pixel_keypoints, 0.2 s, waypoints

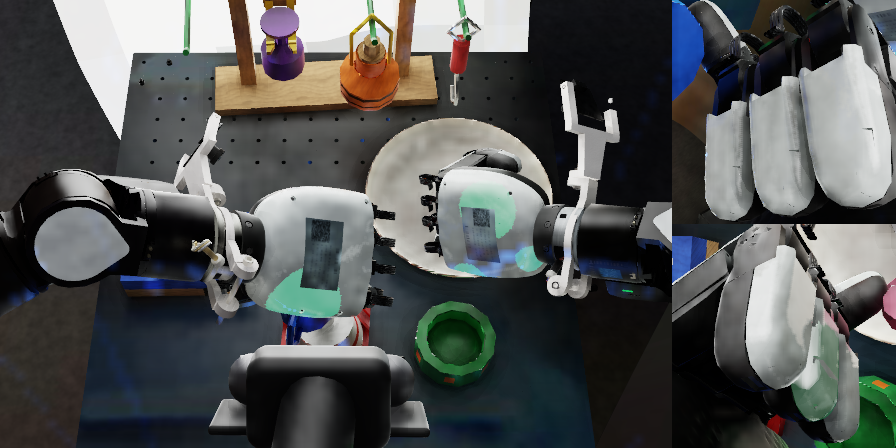R 153 -14 855, 13 -1 99, 98 12 -13, 13, tips 22 88 74, 26 52 80, 22 75 6, 41 72 -3, 58 70 -12. L -27 46 753, 1 50 87, 100 -4 1, 44, tips 27 -106 79, 29 -39 86, 13 -78 8, 31 -76 -3, 47 -74 -13. Camera 859, -1 -48 -87

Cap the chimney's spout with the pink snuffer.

R666479500649477499670481501i500500500m500500500 L476481506511586506451586507t500500500i500500500m500500500l500500500
